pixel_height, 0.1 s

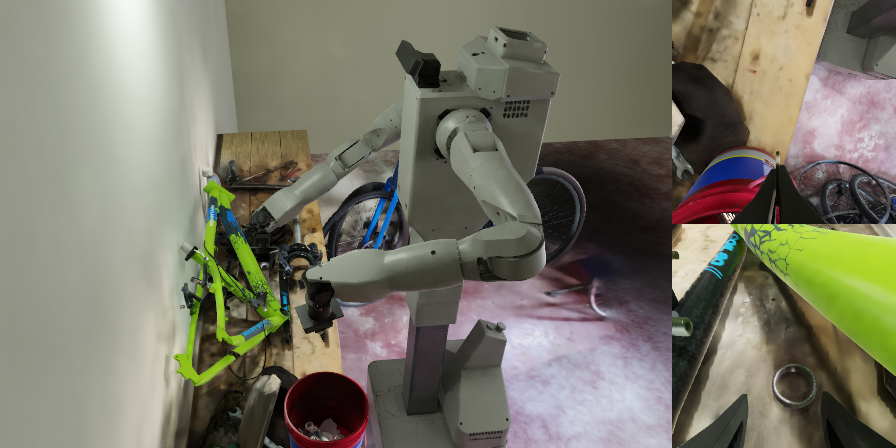R -254 1300 1594, 9 41 -91, -99 -6 -12, 45. L -40 1060 1078, 1 96 28, 93 -11 36, 2. Camera 1332, 0 56 83, 100 0 0

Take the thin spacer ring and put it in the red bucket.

R262273033500500500501 L322340269500496495498
